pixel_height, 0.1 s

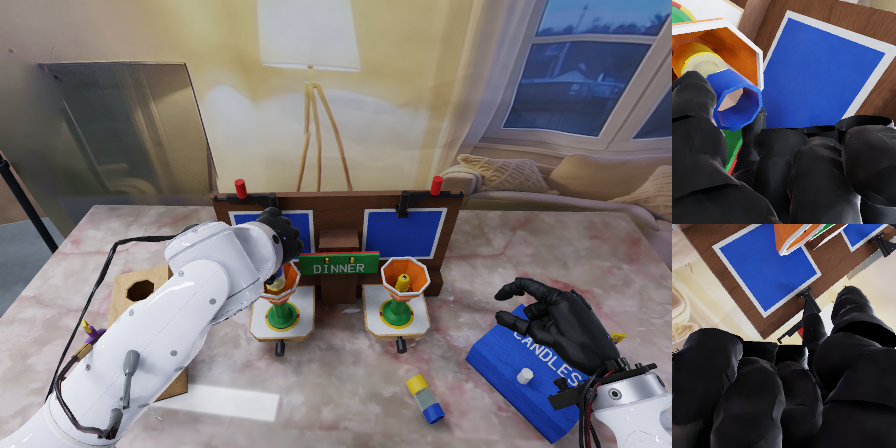R 243 450 296, -94 7 33, -33 9 -94, 9, tips -8 -140 175, -8 -162 177, -18 -134 104, -4 -136 98, 14 -135 95. L -107 504 407, 1 100 1, 23 -2 97, 27, tips 11 131 195, 10 173 183, 1 131 108, 14 131 99, 30 132 94. Camera 723, 0 70 71, 100 0 0

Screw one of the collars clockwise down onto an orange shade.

R503304273500500500502t500500500i500500500 L272268215499525501473i500500500
